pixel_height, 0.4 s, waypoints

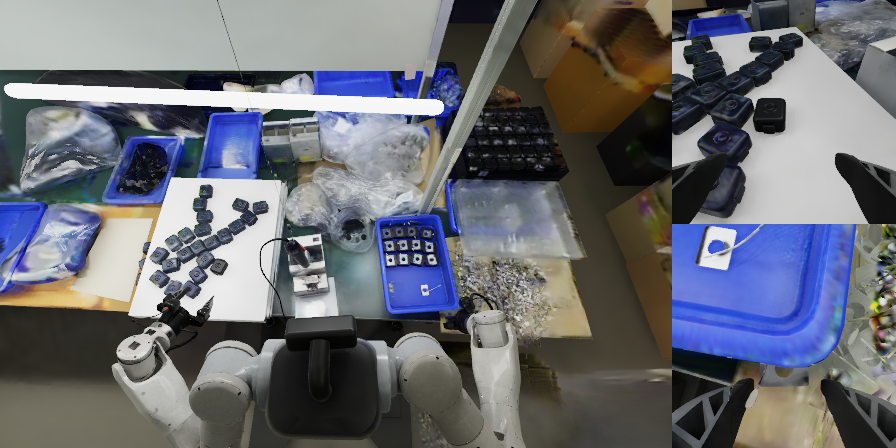R 405 1168 212, -8 94 34, 97 0 23, 51. L -447 1014 255, 28 56 78, 94 1 -34, 82. Camera 1197, -1 89 45, 100 1 0

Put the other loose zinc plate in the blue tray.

R452316016500500500501
